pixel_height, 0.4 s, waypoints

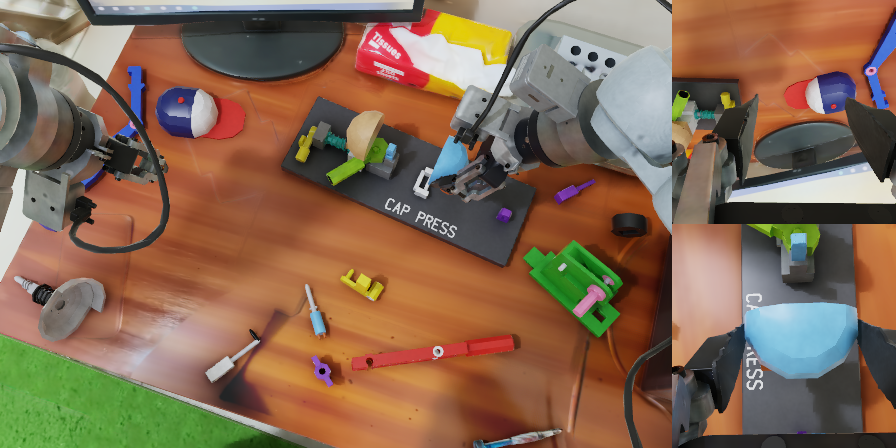R 137 729 316, -45 87 20, 42 1 91, 64. L -213 634 279, 14 95 28, -91 1 42, 55. Camera 842, 0 95 31, 100 0 0

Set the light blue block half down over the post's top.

R414141129500500501459 L141159207500500500501
